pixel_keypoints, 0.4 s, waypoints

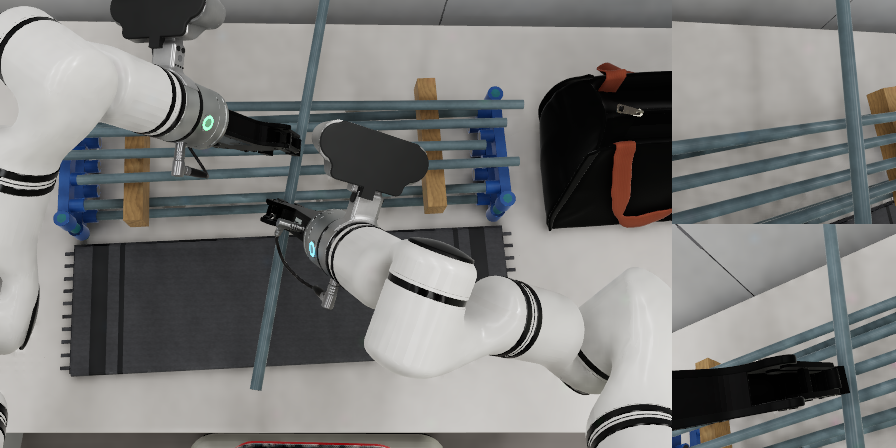R -52 -15 787, -34 -20 92, 89 24 39, 12. L -63 -85 782, 43 7 90, 90 6 -43, 27. Camera 981, 2 -25 -97

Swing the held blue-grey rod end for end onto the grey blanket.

R486519504443479506460486500 L401369536477399532443399529
